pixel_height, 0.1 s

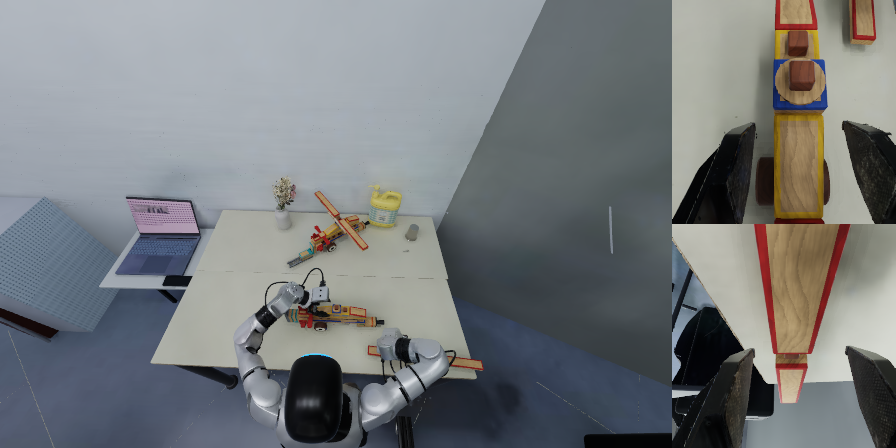R 261 1009 240, 50 87 -6, 12 0 99, 51. L -36 914 369, 71 70 -3, -4 -1 -100, 51. Camera 1066, 0 76 65, 100 1 0

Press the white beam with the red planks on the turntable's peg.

R414351089490501505501 L328308152500500500501
